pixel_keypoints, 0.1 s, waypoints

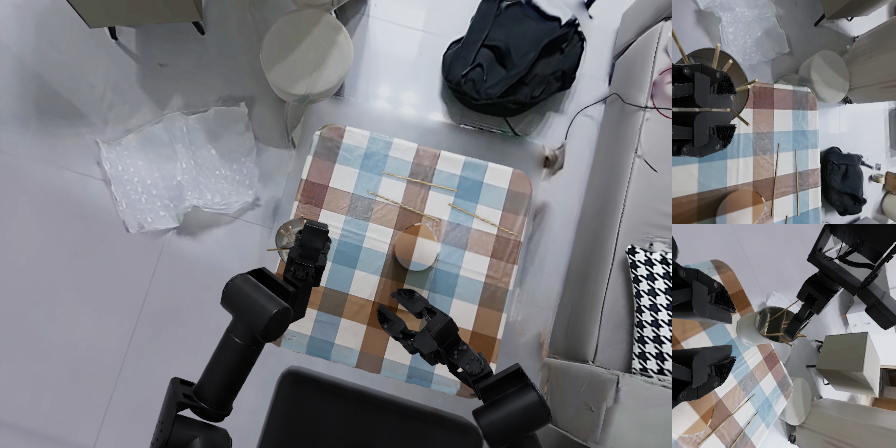R 113 165 1229, -60 -45 66, 72 -66 20, 26. L -49 29 1320, 11 -43 89, 96 27 2, 3. Camera 1520, 1 -16 -99

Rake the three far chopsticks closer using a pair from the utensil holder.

R593668500547627501560608499 L478570498487529497481526496
